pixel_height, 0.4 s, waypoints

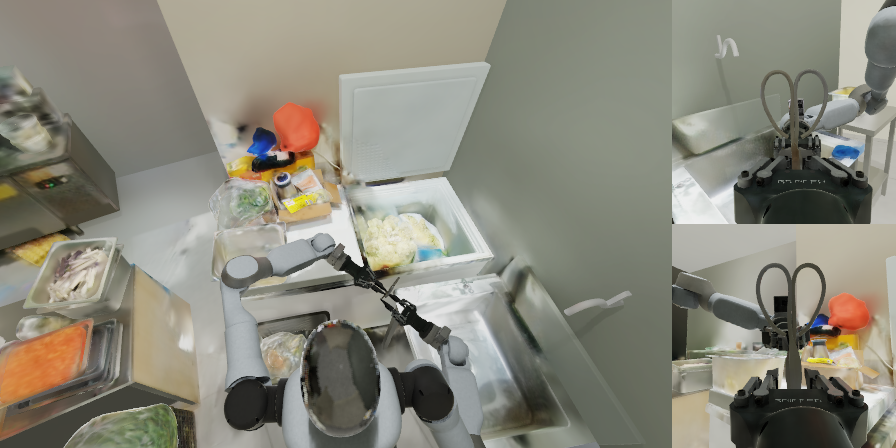R 174 1027 458, -77 -19 61, 62 1 78, 33. L 169 994 464, 81 19 -56, -58 5 -81, 11. Camera 1183, -1 78 62, 100 1 0

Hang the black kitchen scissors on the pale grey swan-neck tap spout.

R385297157500500500467 L385292189500501500535
